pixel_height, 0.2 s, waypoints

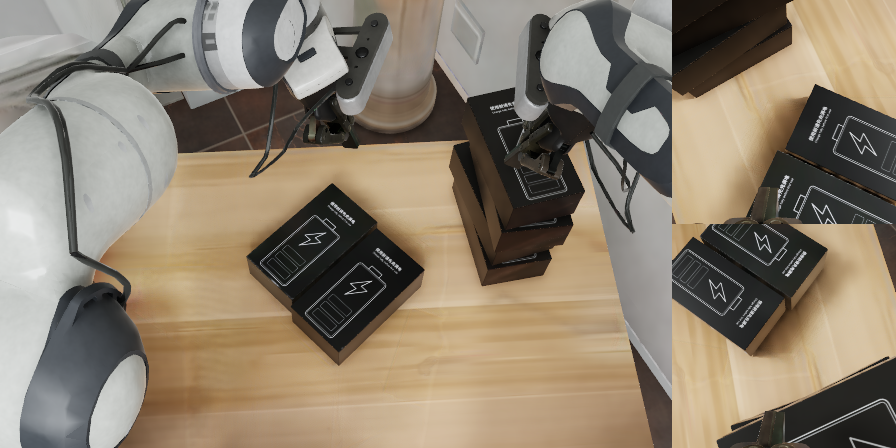R 223 874 556, -36 93 6, 16 0 99, 0. L 17 900 602, 33 94 -11, -34 1 -94, 0. Camera 1166, 0 88 47, 100 0 0

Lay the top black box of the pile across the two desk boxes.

R539141286500487498499 L384133283499480498501
